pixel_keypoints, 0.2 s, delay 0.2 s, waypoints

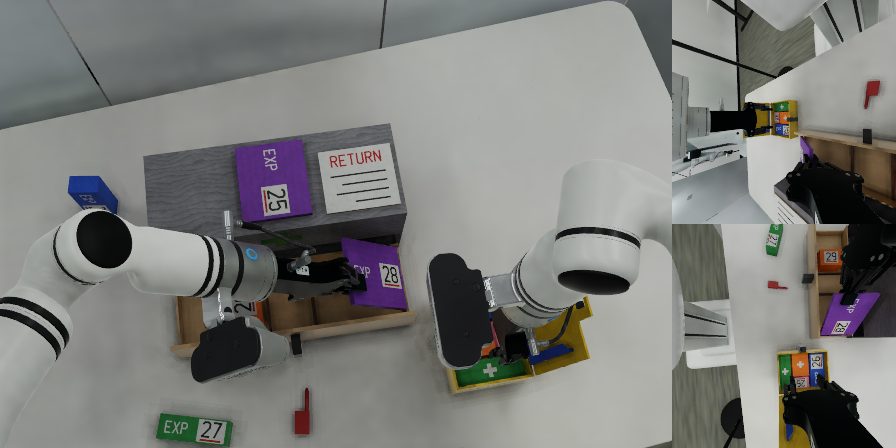R 178 117 821, -2 34 94, -16 -93 33, 46. L 19 68 825, 70 14 70, -70 33 63, 7. Camera 900, 0 -33 -94

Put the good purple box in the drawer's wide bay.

R685619501665697502652617500 L438581511511597509524589513
